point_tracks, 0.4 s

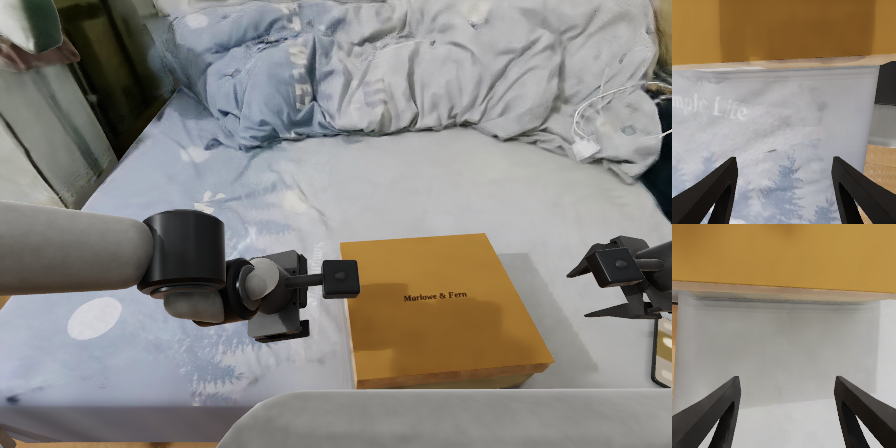R 379 106 505, -40 48 78, -10 -87 48, 59. L -50 124 485, 30 45 84, 7 87 -49, 59. Base. Camera 602, 0 -70 -72
0: (680.3, 263.0, 0.411)
1: (597.3, 319.8, 0.486)
2: (573.4, 269.2, 0.524)
10: (260.8, 284.1, 0.384)
11: (302.1, 336.7, 0.465)
12: (300.8, 283.0, 0.504)
base: (0.000, 0.000, 0.000)

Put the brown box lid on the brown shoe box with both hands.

done
